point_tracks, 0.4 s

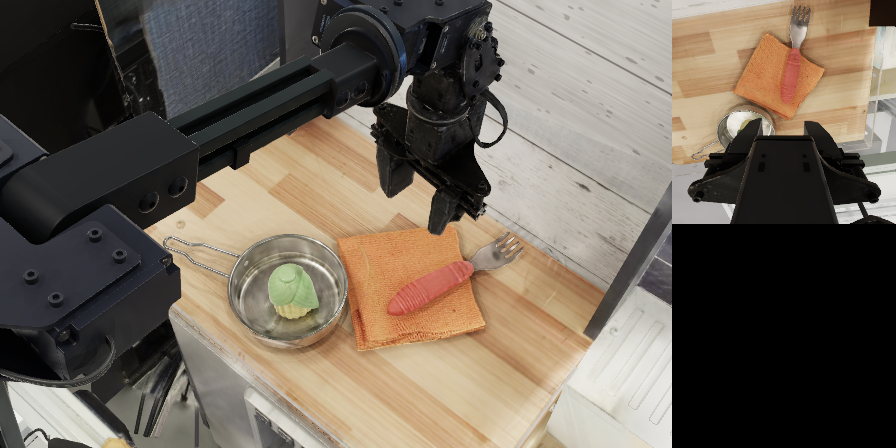R 59 -18 578, -1 59 81, 66 61 -44, 39. Camera 612, 0 -55 -84
0: (440.9, 68.8, 0.481)
1: (391.4, 172.9, 0.590)
2: (451.6, 223.6, 0.565)

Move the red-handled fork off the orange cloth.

0: (453.1, 122.6, 0.515)
1: (405.8, 207.9, 0.626)
2: (460.1, 258.1, 0.601)
